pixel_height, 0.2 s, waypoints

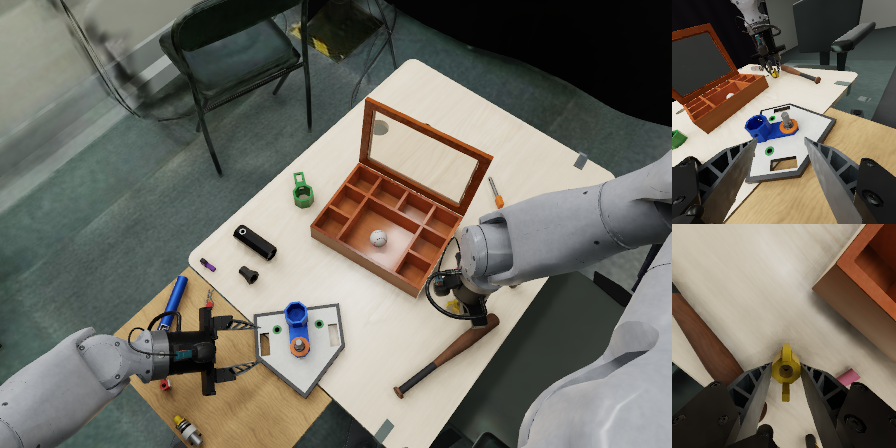R 245 884 295, 1 100 0, -8 0 100, 28. L -143 829 202, 85 47 24, 11 27 -96, 54. Camera 902, 0 88 47, 100 0 0

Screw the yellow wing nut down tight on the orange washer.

R462301035500500500472 L255345073500500500501
